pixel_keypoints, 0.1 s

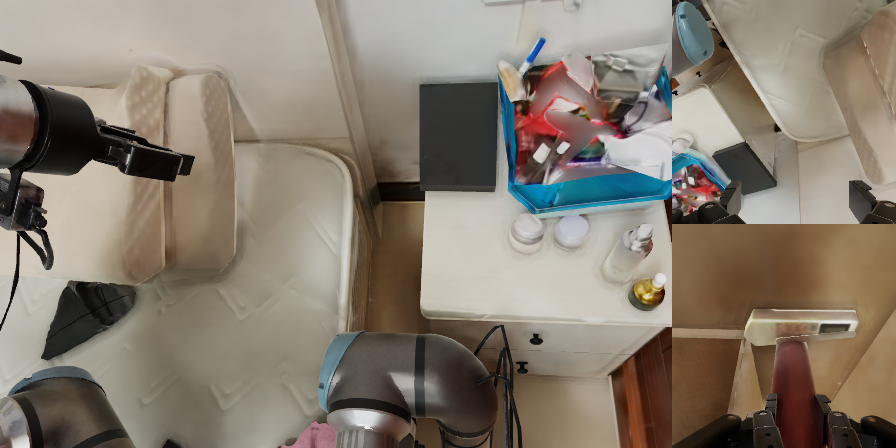R 155 331 1219, 19 -39 90, -98 1 22, 34. L -197 -81 599, 43 1 91, -84 -37 40, 87. Camera 1356, -19 -46 -87

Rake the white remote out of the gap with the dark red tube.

R564785490572729494563729488
